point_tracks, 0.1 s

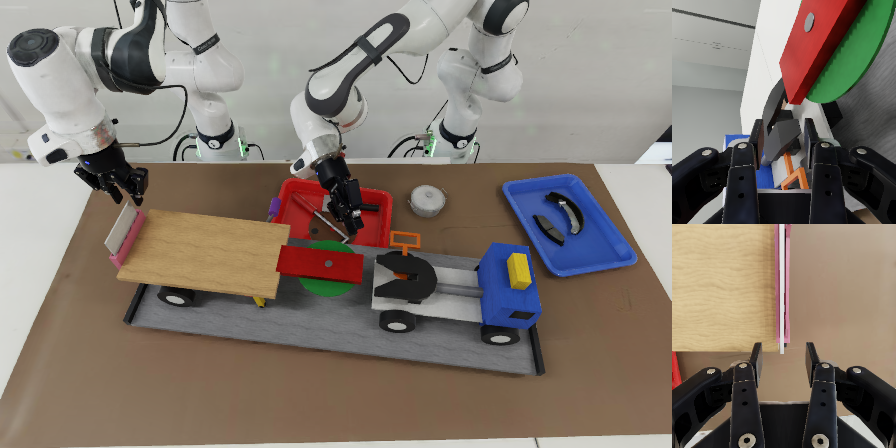R -441 -54 821, -4 58 81, -99 -11 3, 41. L 43 7 864, 36 90 -23, -34 36 87, 35. Camera 907, 3 -58 -81
0: (102.9, 157.8, 0.724)
1: (142.3, 200.1, 0.820)
2: (114.5, 197.0, 0.822)
10: (335.7, 180.1, 0.892)
11: (350.7, 231.4, 0.888)
12: (360.0, 222.7, 0.840)

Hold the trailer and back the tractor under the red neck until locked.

0: (102.9, 157.8, 0.724)
1: (142.2, 200.0, 0.821)
2: (114.5, 196.9, 0.823)
10: (351.5, 174.8, 0.856)
11: (366.4, 228.0, 0.873)
12: (381.0, 220.3, 0.819)
